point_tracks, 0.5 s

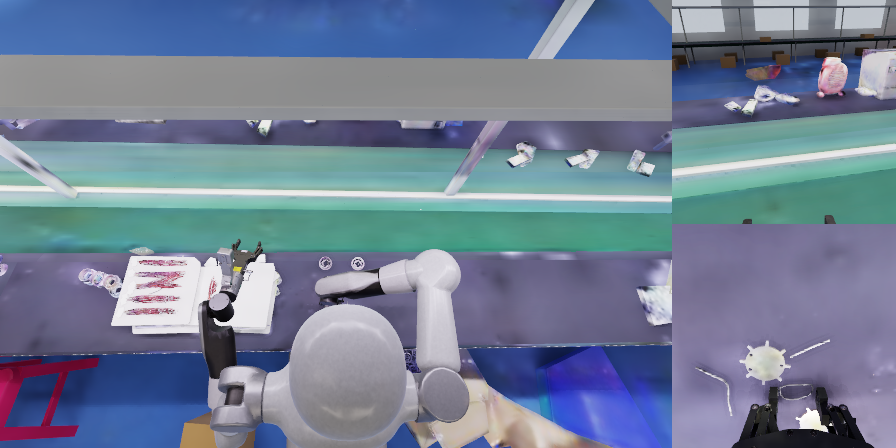R -22 331 1188, -2 44 90, -99 -12 4, 36. L -319 74 1069, 12 -72 68, 99 12 -4, 69. Camera 1224, 2 -45 -89
0: (330.6, 299.3, 1.080)
1: (337.4, 306.4, 1.187)
2: (323.8, 304.6, 1.189)
10: (237.3, 271.8, 0.988)
11: (260.7, 245.9, 1.068)
12: (236.7, 242.8, 1.071)

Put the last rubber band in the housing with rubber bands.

0: (331.1, 297.4, 1.056)
1: (337.1, 304.9, 1.162)
2: (325.3, 303.3, 1.165)
